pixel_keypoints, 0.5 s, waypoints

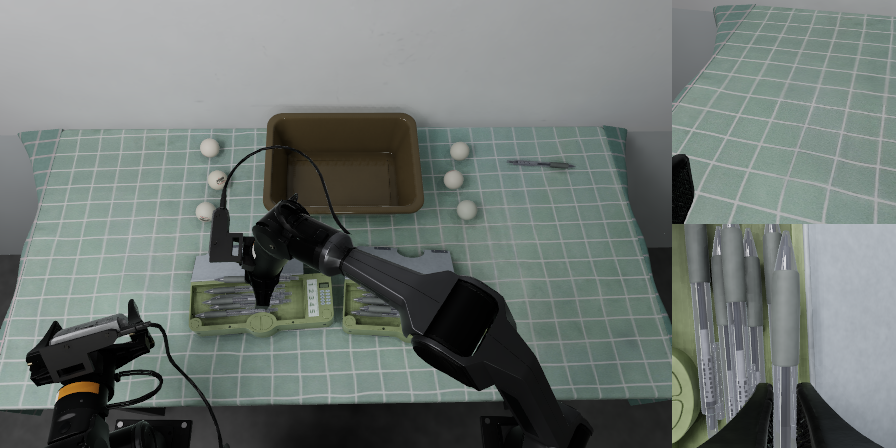R -135 92 821, -28 42 86, -2 -90 43, 10. L -348 139 691, -31 -59 74, 95 -26 19, 99. Camera 871, 1 -43 -91

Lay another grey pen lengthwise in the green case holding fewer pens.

R427550523417599521417580517 L255748500305624501216662499
